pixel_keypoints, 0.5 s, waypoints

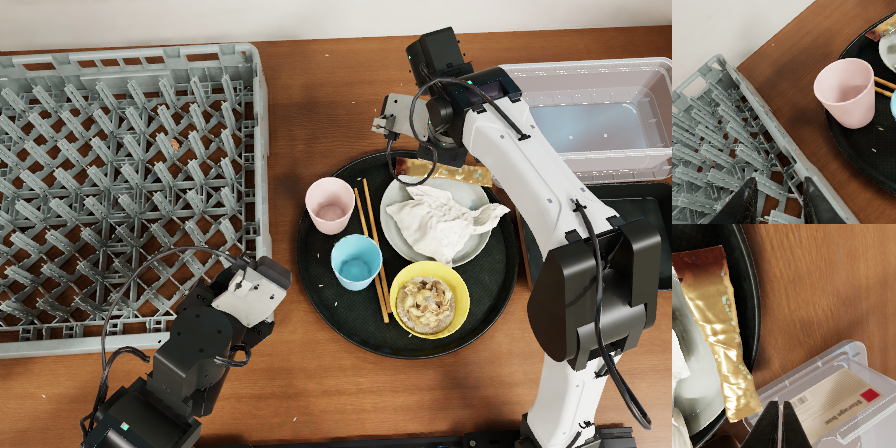R 166 -134 856, 14 -2 99, 24 -97 -6, 4. L -110 52 707, 22 -67 70, 79 54 27, 23. Camera 885, 0 -37 -93

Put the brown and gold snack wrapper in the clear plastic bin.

R614348493607374494610356494 L377679500426574499401549501
